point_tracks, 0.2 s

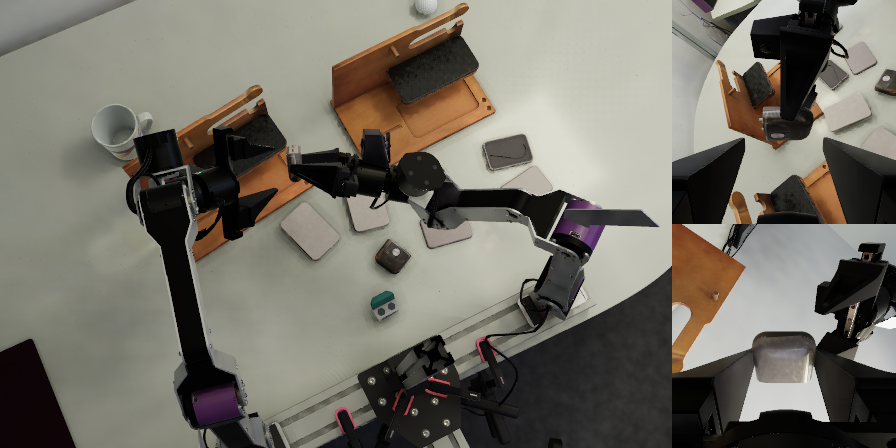R -60 -92 1206, -98 -18 -10, 4 34 -94, 54. L -101 -81 1165, 68 -28 68, 5 94 34, 62. Camera 1407, 0 -25 -97
0: (372.6, 179.1, 1.219)
1: (297.9, 159.2, 1.241)
2: (297.5, 171.7, 1.172)
10: (205.9, 190.7, 1.083)
11: (271.0, 196.5, 1.179)
12: (266.6, 144.0, 1.151)

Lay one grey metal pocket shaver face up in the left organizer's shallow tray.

0: (373.5, 178.3, 1.218)
1: (298.7, 161.4, 1.221)
2: (298.5, 166.9, 1.190)
10: (206.0, 190.9, 1.083)
11: (271.1, 197.0, 1.179)
12: (266.6, 143.8, 1.151)
